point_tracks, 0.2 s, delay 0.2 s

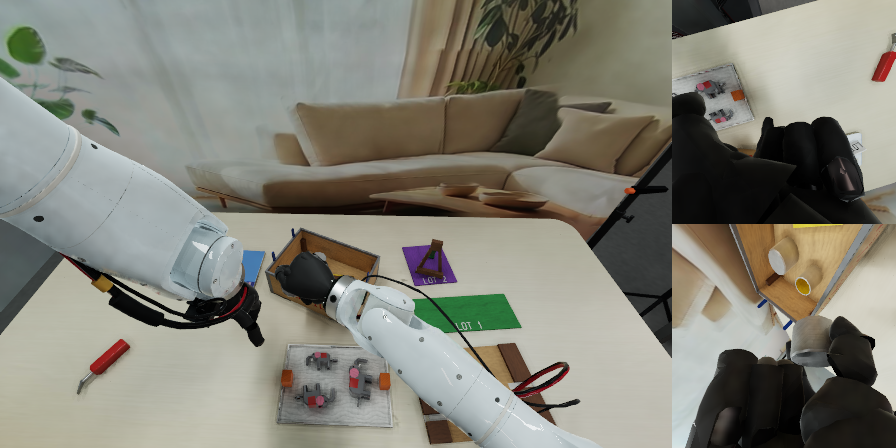R -81 121 679, -35 38 86, 60 80 -11, 53, tips -19 -118 200, -15 -183 196, -20 -127 109, -5 -129 101, 11 -125 93. L -175 208 561, 25 95 19, -47 -5 88, 69, tips -47 91 193, -42 172 193, -33 122 110, -15 126 104, -3 128 97. Camera 704, -1 -72 -70
0: (315.3, 263.9, 0.576)
1: (290.1, 264.8, 0.683)
2: (309.2, 291.6, 0.675)
3: (-0.019, -0.118, 0.200)
4: (-0.015, -0.183, 0.196)
5: (-0.020, -0.127, 0.109)
6: (-0.005, -0.129, 0.101)
7: (0.011, -0.125, 0.093)
10: (220.2, 277.0, 0.539)
11: (236.9, 328.1, 0.600)
12: (246.3, 346.3, 0.522)
13: (-0.047, 0.091, 0.193)
14: (-0.042, 0.172, 0.193)
15: (-0.033, 0.122, 0.110)
16: (-0.015, 0.126, 0.104)
17: (-0.003, 0.128, 0.097)

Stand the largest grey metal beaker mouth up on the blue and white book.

0: (314.0, 293.6, 0.541)
1: (287.6, 284.2, 0.646)
2: (304.9, 301.4, 0.653)
4: (-0.016, -0.184, 0.196)
7: (0.011, -0.125, 0.092)
10: (205.4, 267.6, 0.552)
11: (228.4, 323.6, 0.599)
12: (244.4, 326.8, 0.526)
13: (-0.046, 0.092, 0.193)
14: (-0.041, 0.172, 0.193)
